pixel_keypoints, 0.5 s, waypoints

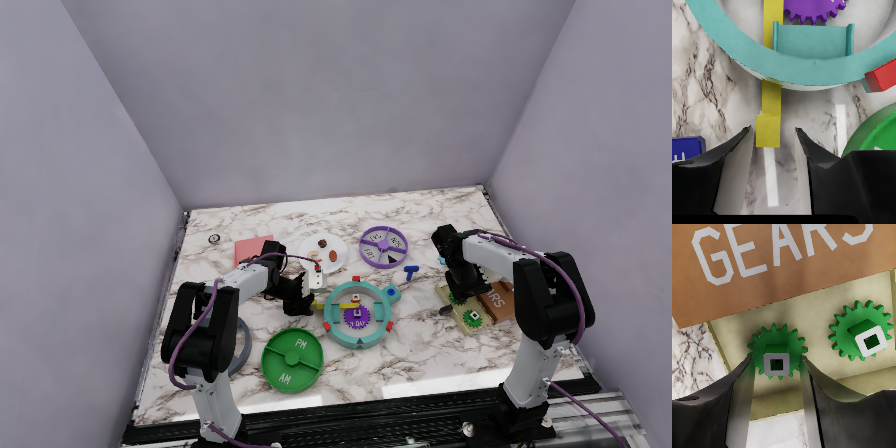R 358 200 933, 50 53 68, 10 75 -65, 36. L -70 232 920, 75 41 53, 6 75 -66, 33. Camera 882, -2 -65 -76

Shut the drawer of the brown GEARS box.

R617565463624578470633609463 L440587462477622458477592465
